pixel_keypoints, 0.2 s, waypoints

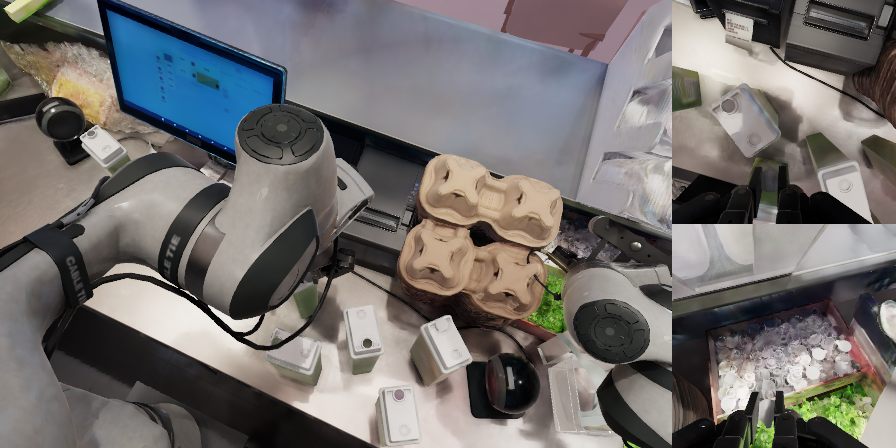R 434 75 816, 41 -11 91, 76 60 -27, 17. L -39 75 691, 1 42 91, 99 10 -6, 17. Camera 906, 0 -45 -89

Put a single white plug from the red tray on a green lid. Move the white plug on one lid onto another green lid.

R763639400753607410764620413 L405474534425536524412532524
